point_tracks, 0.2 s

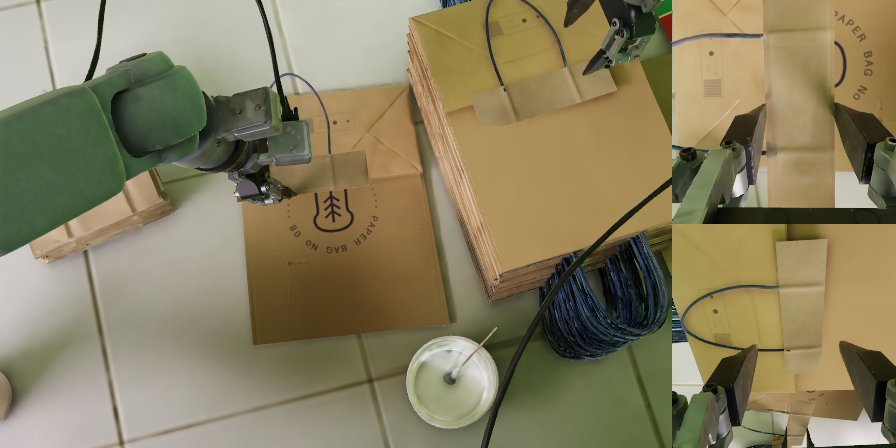R 254 -186 1019, -17 31 94, 29 92 -25, 56. L -55 -57 1153, 38 16 91, 11 97 -21, 44. Camera 1194, 0 -27 -96
0: (632.1, -16.1, 0.907)
1: (567.3, 13.7, 1.029)
2: (592.8, 78.3, 1.010)
10: (241.6, 153.1, 1.043)
11: (291.6, 201.8, 1.146)
12: (286.2, 149.9, 1.159)

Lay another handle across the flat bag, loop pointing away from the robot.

0: (632.1, -16.2, 0.907)
1: (567.2, 13.4, 1.029)
2: (592.8, 78.3, 1.010)
10: (269.3, 160.5, 1.083)
11: (314.4, 205.0, 1.187)
12: (309.0, 158.7, 1.199)
